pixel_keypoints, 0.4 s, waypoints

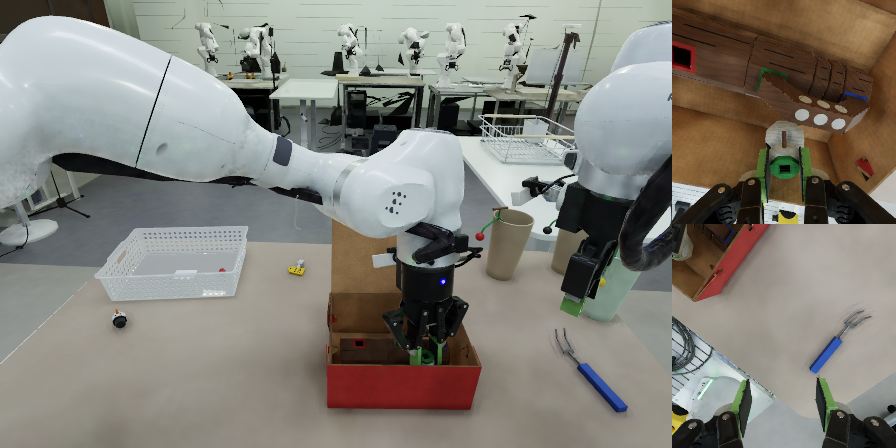R 345 106 533, -1 89 46, 74 -30 60, 60. L 140 208 586, 5 95 29, 94 -14 30, 29. Camera 540, 1 -88 -47

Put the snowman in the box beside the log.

R769500500731629503749595498 L590599505595698498584703513
